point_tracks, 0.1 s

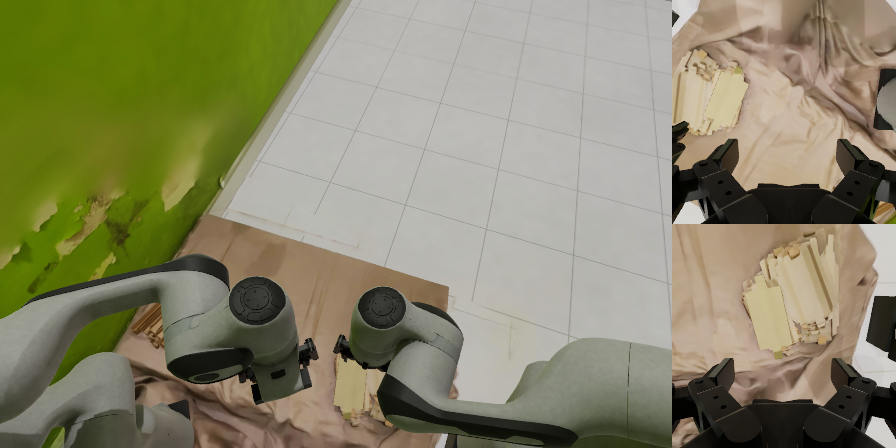R 67 304 879, -1 55 83, 94 30 -19, 85. L -107 285 788, -2 57 82, -95 24 -19, 85. Camera 1173, 1 -54 -84
0: (371.2, 348.2, 0.779)
1: (344.0, 355.9, 0.889)
2: (390.2, 373.5, 0.869)
10: (274.3, 351.2, 0.690)
11: (254.0, 379.3, 0.778)
12: (307.0, 362.6, 0.798)

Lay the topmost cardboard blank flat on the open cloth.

0: (364.5, 352.5, 0.807)
1: (339.2, 360.1, 0.917)
2: (384.3, 375.5, 0.899)
10: (271.8, 347.2, 0.668)
11: (251.0, 376.6, 0.756)
12: (305.6, 359.4, 0.777)
